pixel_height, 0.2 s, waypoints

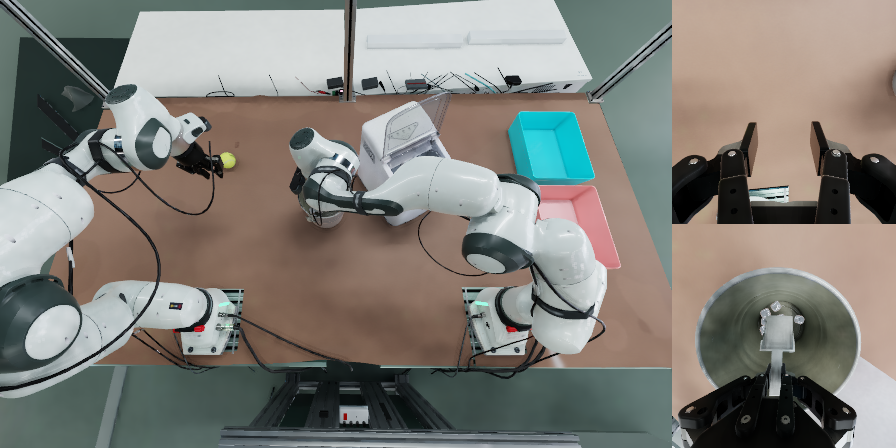R -19 910 397, 19 98 -5, 30 -1 95, 19. L -416 793 442, 12 99 0, 99 -12 0, 45. Camera 1066, -1 95 32, 100 1 0

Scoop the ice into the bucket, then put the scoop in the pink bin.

R334202147499499499482 L214175273501501501499
